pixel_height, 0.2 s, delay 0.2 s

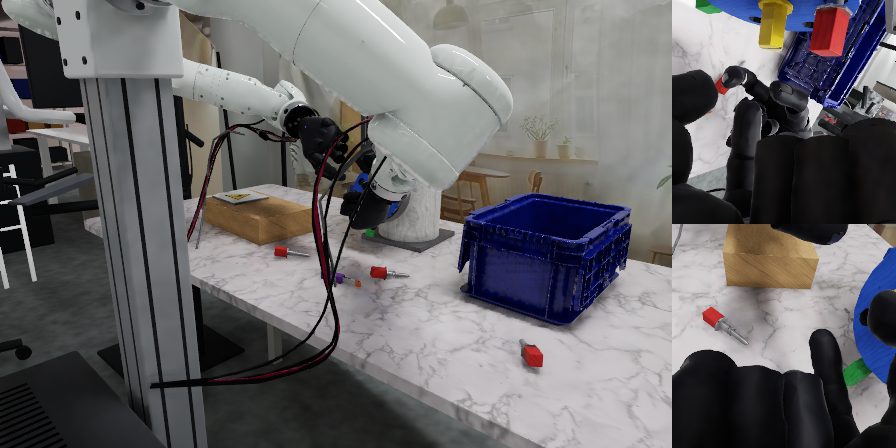R 51 228 955, -10 -7 99, 44 -90 -2, 29, tips -17 -137 198, -6 -169 191, -30 -138 94, -13 -136 83, 2 -128 80. L 2 193 996, 38 92 7, 54 -16 -83, 22, tips -31 152 184, -20 170 179, -29 139 86, -18 136 76, 1 130 70. Camera 371, 0 29 96, 100 0 0

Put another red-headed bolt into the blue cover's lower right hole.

R360213120502453457503t500500500i500500500 L293194136517537488504t501500500i500499500
